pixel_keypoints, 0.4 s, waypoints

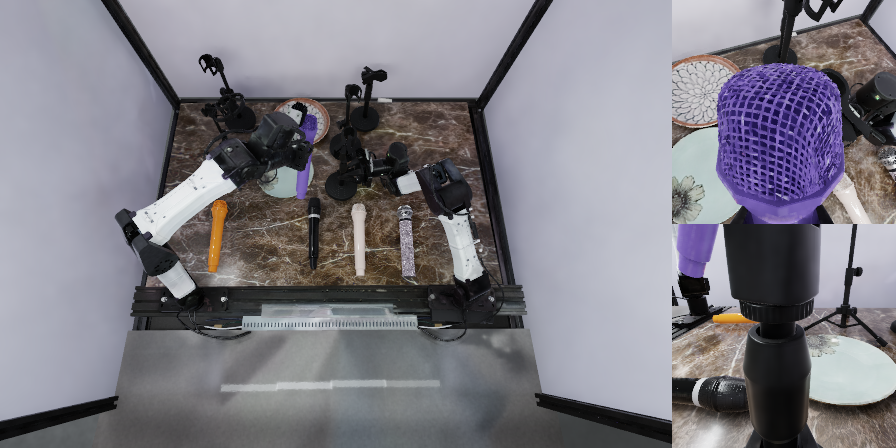R 17 -160 1074, -98 17 -8, -19 -91 38, 17. L -81 -197 857, 41 -34 85, 89 36 -28, 34. Camera 1034, 1 -35 -94

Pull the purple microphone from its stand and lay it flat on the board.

R541416498505429501504421495 L425440595443456609437454594
